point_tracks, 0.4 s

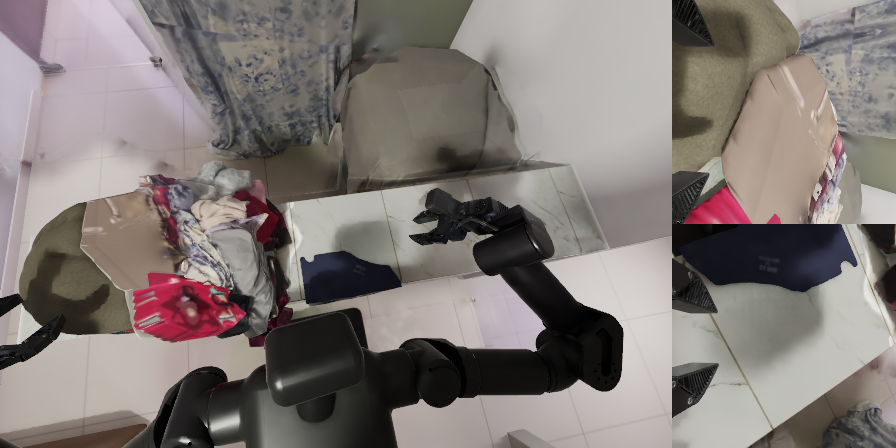R 235 16 847, -44 14 89, 31 -91 29, 45. L -621 168 625, 28 -55 79, 93 35 -9, 103. Camera 973, 6 -29 -96
0: (448.1, 223.5, 0.741)
1: (413.5, 239.5, 0.838)
2: (418.5, 219.3, 0.857)
10: (-20.2, 351.2, 0.530)
11: (73.6, 312.3, 0.619)
12: (25.4, 291.2, 0.630)

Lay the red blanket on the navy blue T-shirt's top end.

0: (459.3, 219.8, 0.730)
1: (422.9, 236.3, 0.827)
2: (427.8, 215.7, 0.846)
